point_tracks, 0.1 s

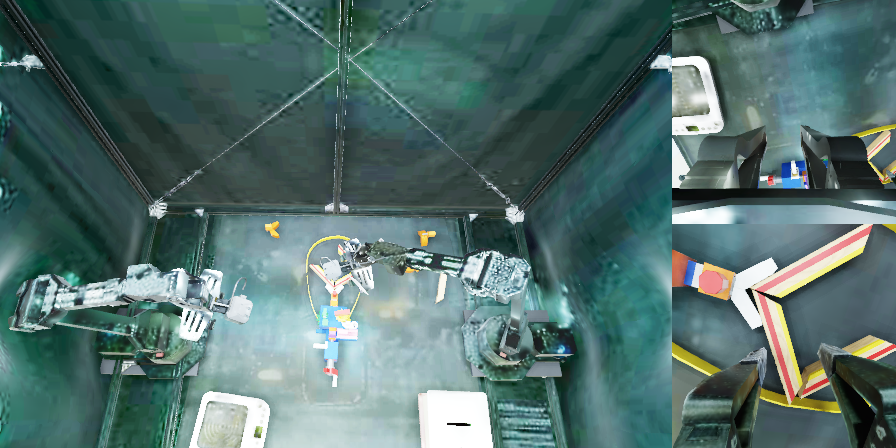R 40 150 1252, -33 37 87, -30 -91 27, 36. L -280 209 953, 9 46 88, 22 -87 44, 27. Camera 1231, 2 -44 -90
0: (364.7, 262.2, 1.148)
1: (352.1, 282.4, 1.245)
2: (346.3, 264.8, 1.260)
10: (194.0, 298.9, 0.848)
11: (218.0, 305.0, 0.964)
12: (210.9, 324.8, 0.943)

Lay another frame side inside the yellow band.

0: (362.2, 259.5, 1.147)
1: (351.5, 281.4, 1.242)
2: (344.7, 264.3, 1.258)
10: (183.8, 302.1, 0.847)
11: (206.7, 307.1, 0.964)
12: (200.7, 327.0, 0.943)
